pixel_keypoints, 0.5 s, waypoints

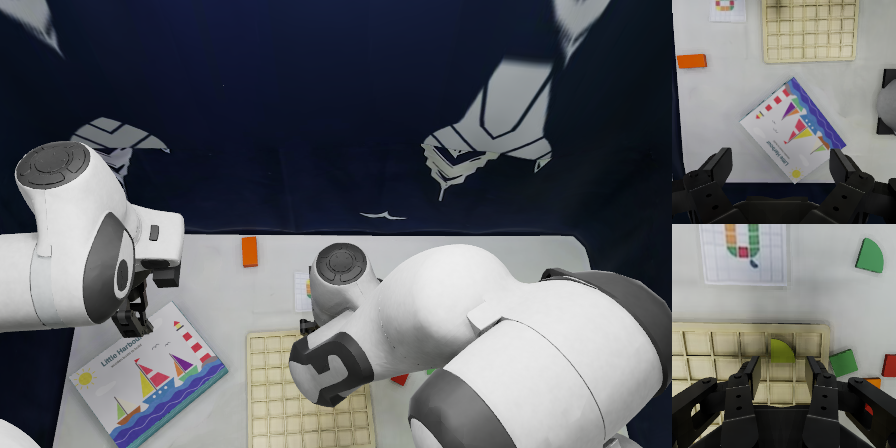R 5 208 1088, -1 48 88, 100 -7 4, 40. L -268 107 857, 1 50 86, 5 86 -50, 85. Camera 1103, 0 -48 -88

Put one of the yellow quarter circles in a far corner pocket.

R503643519485678517520673518
